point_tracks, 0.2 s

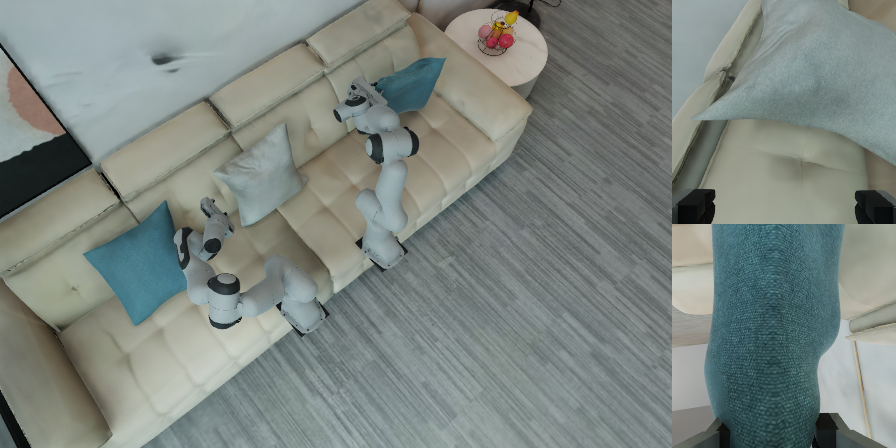R 209 -670 2545, 72 -58 38, -68 -70 21, 35. L -534 -72 2367, -9 -58 81, 52 67 54, 78. Camera 2792, 0 -44 -90
0: (361.5, 99.3, 2.500)
1: (382.6, 91.0, 2.539)
2: (374.8, 83.7, 2.551)
10: (216.4, 223.4, 2.270)
11: (225.7, 215.4, 2.394)
12: (211.9, 200.8, 2.341)

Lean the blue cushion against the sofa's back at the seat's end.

0: (354.1, 95.0, 2.523)
1: (372.1, 84.0, 2.568)
2: (369.2, 81.9, 2.575)
